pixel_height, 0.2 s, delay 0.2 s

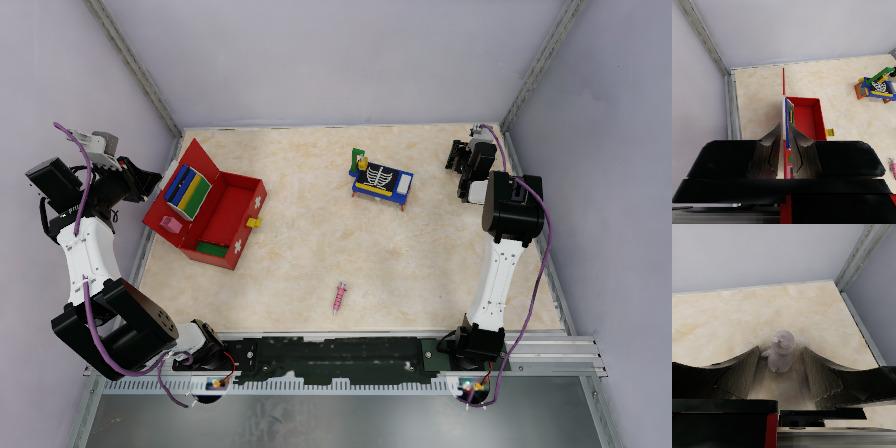R 394 844 714, 17 28 94, 98 0 -17, 71. L -446 608 474, 29 29 91, 95 -14 -26, 11. Camera 862, -2 88 48, 100 3 0

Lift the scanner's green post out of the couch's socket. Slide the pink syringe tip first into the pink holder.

R468160054500500500505 L151164301498500499499
